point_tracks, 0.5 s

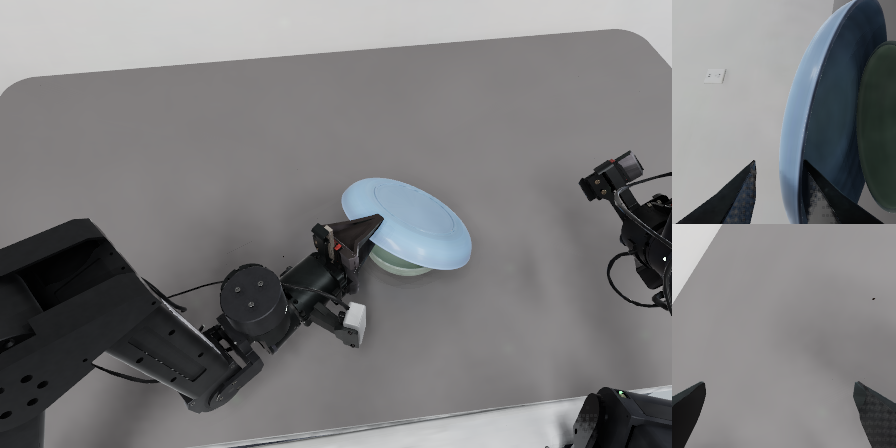R 351 -20 589, 17 -31 93, 61 78 15, 89. L 48 5 584, 72 -60 33, 5 53 85, 24. Camera 612, 0 -58 -81
0: (663.0, 241.1, 0.477)
1: (594.0, 173.1, 0.581)
2: (639.4, 241.8, 0.597)
10: (302.1, 291.1, 0.544)
11: (374.3, 237.1, 0.602)
12: (374.8, 218.2, 0.565)

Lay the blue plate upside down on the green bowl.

0: (663.1, 241.0, 0.477)
1: (594.0, 173.0, 0.581)
2: (639.4, 241.8, 0.597)
10: (298.2, 296.0, 0.546)
11: (368.8, 248.3, 0.615)
12: (371.4, 225.7, 0.574)
